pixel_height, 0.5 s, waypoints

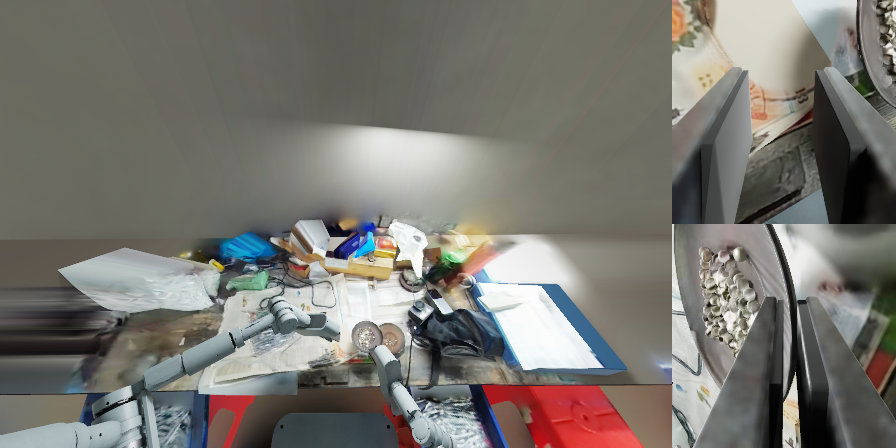R 135 894 245, -20 68 70, 19 73 -66, 4. L -5 876 291, 51 86 2, 85 -50 -18, 23. Base. Camera 971, 0 71 70, 100 0 0

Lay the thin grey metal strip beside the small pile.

R350354046500500501496 L309333087513554541508 B500500500
